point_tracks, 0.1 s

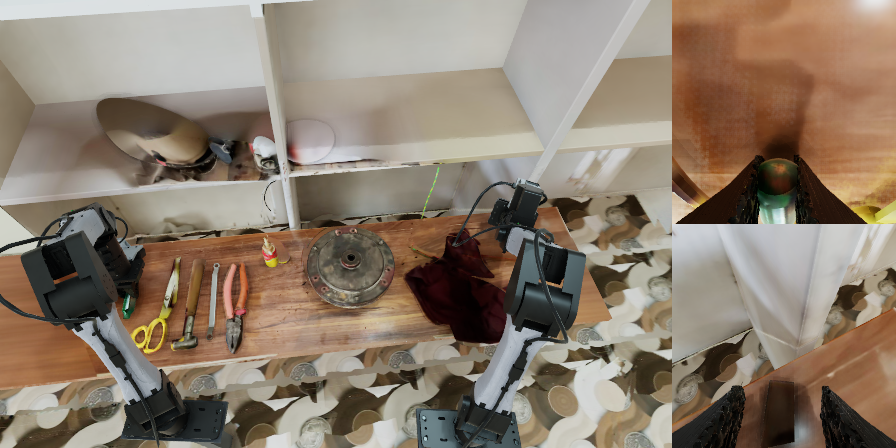R 464 -37 1102, 31 -28 91, 92 34 -21, 48. L -506 175 1025, 2 76 65, 100 -7 5, 20. Camera 963, -1 -55 -83
0: (513.7, 222.2, 0.993)
1: (497.5, 205.8, 1.110)
2: (523.2, 214.2, 1.095)
10: (113.0, 261.1, 0.946)
11: (139.6, 294.3, 1.026)
12: (122.9, 295.6, 1.024)

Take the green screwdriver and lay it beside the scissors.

0: (512.6, 222.8, 0.999)
1: (495.2, 206.8, 1.117)
2: (523.3, 216.1, 1.101)
10: (113.0, 261.2, 0.946)
11: (143.1, 294.1, 1.026)
12: (119.4, 295.9, 1.023)
